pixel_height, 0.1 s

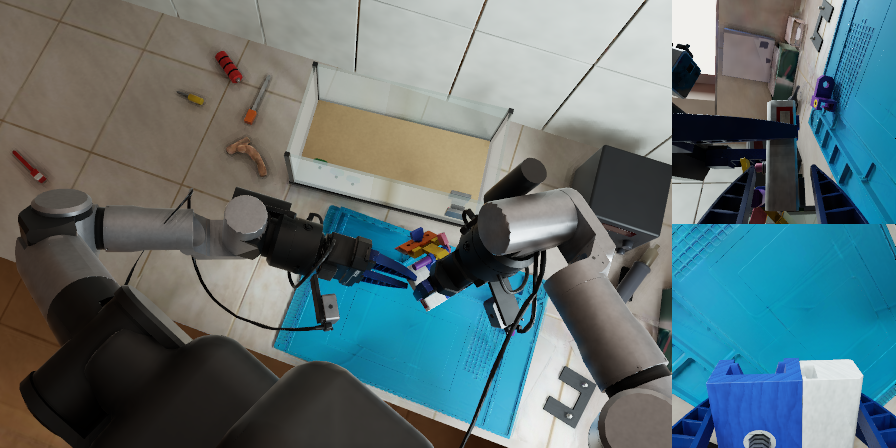R 172 941 163, -23 96 -13, -83 -26 -49, 86. L 113 931 169, 95 19 -26, -23 96 -14, 38. Camera 1055, 0 96 27, 100 0 0

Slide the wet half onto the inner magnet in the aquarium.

R440283114500500500459 L408279123500500500501
